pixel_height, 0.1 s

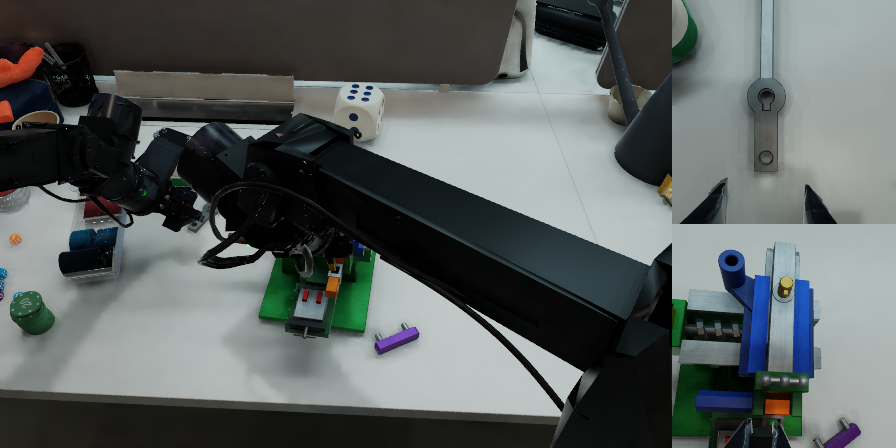R -13 439 395, 20 76 61, 98 -14 -14, 14. L -234 560 544, 27 85 46, 87 -1 -49, 39. Camera 616, 0 73 68, 100 0 0

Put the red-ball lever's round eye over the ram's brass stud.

R330230179501501496486 L180212055501498501501
